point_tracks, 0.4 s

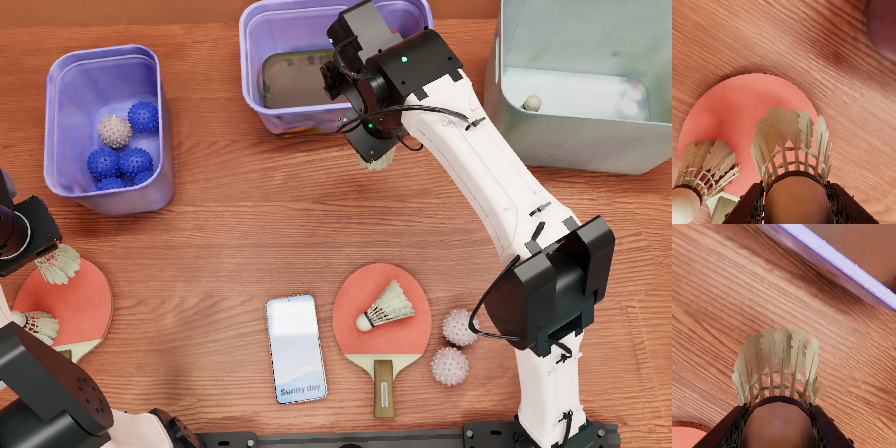R 56 -124 804, -4 9 99, 77 -63 9, 25. L -407 35 792, -9 22 97, 85 -50 19, 26. Camera 893, 0 -35 -94
0: (387.4, 109.9, 0.685)
1: (363.9, 144.8, 0.802)
2: (388.6, 125.1, 0.806)
10: (-3.7, 231.1, 0.675)
11: (54.0, 241.1, 0.796)
12: (22.3, 258.0, 0.787)

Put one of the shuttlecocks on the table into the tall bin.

0: (428.3, 85.8, 0.641)
1: (402.0, 116.2, 0.761)
2: (426.0, 98.2, 0.761)
10: (11.3, 215.8, 0.655)
11: (65.3, 228.3, 0.776)
12: (35.1, 241.4, 0.768)
